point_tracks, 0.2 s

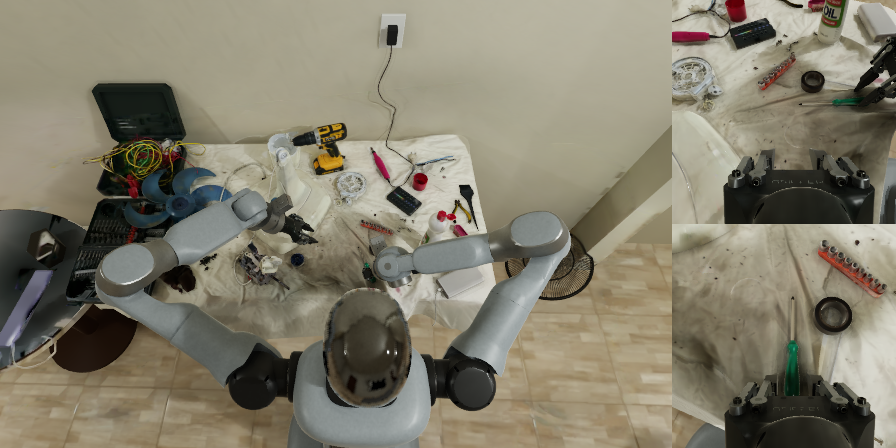R 117 162 1344, -11 19 98, 94 -31 16, 34. L -70 38 1308, 56 26 79, 32 81 -49, 42. Camera 1273, -2 -51 -86
0: (378.9, 269.9, 1.226)
1: (363.7, 275.5, 1.339)
2: (378.7, 270.1, 1.348)
10: (290.1, 226.4, 1.214)
11: (317.1, 243.9, 1.293)
12: (311.5, 228.0, 1.324)

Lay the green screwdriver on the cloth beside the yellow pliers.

0: (378.1, 270.2, 1.233)
1: (363.1, 275.7, 1.346)
2: (378.1, 270.5, 1.355)
10: (290.2, 226.4, 1.214)
11: (317.1, 243.9, 1.293)
12: (311.5, 228.1, 1.324)
